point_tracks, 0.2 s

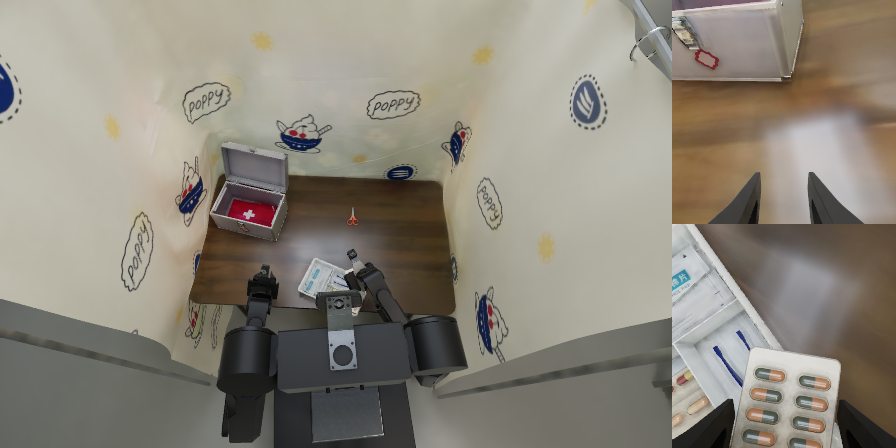R 72 189 1284, -24 7 97, 87 -43 24, 61. L -249 179 1269, -4 -49 87, 98 15 13, 29. Camera 1296, 0 -48 -88
0: (366.5, 278.9, 1.168)
1: (346.2, 281.5, 1.274)
2: (365.4, 271.0, 1.294)
10: (261.4, 296.7, 1.165)
11: (273.2, 275.0, 1.272)
12: (259.5, 273.2, 1.266)

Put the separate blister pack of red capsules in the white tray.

0: (361.1, 274.0, 1.172)
1: (341.5, 279.2, 1.276)
2: (357.9, 266.5, 1.298)
10: (261.4, 296.6, 1.165)
11: (273.3, 275.0, 1.272)
12: (259.3, 273.2, 1.266)
